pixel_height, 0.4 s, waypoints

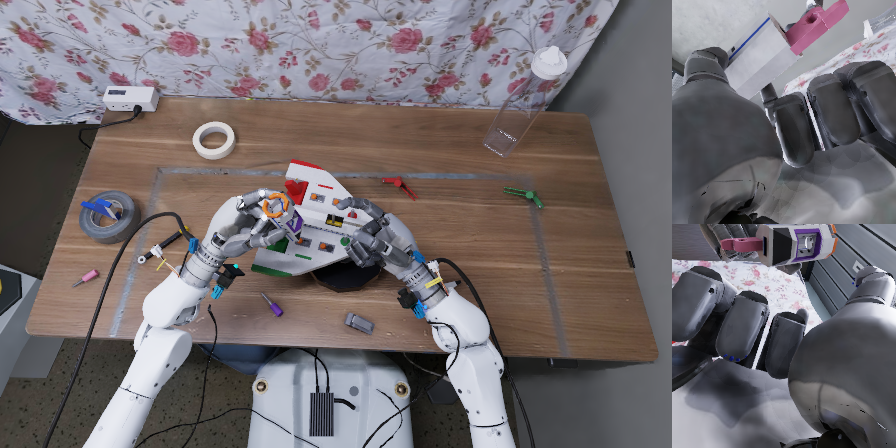R 28 591 281, -80 -59 -11, 35 -32 -88, 57, tips -46 -134 235, -42 -203 237, -13 -144 135, 8 -147 132, 28 -154 129. L -76 581 284, 94 -26 -21, 21 -3 98, 37, tips -62 143 225, -62 192 226, -25 147 126, -5 154 128, 13 161 121. Camera 947, 1 90 43, 100 -1 0

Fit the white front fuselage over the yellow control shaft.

R349225357500500500503t500500500i500500500r500500500 L316210406492513479463t500500500i500500500
